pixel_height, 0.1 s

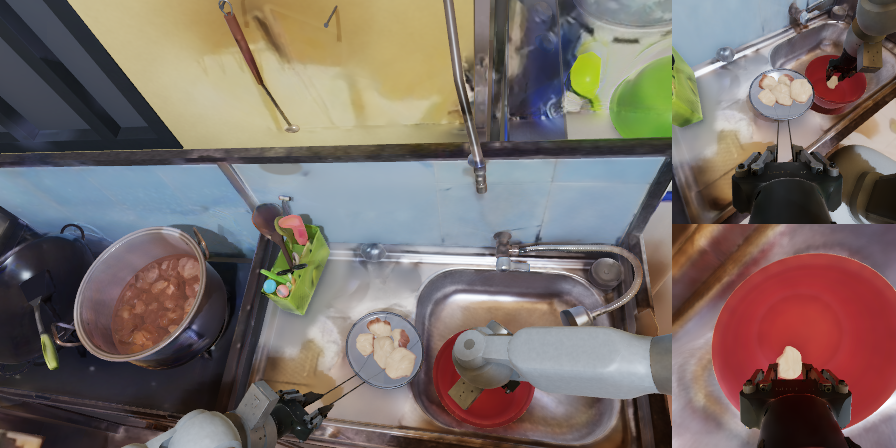R 88 1130 259, 15 98 13, -66 0 75, 36. L -248 935 184, 35 86 37, 72 0 -69, 26. Camera 1158, -20 84 51, 97 24 0

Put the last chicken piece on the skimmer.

R501376029500501501487 L325402223500500500474
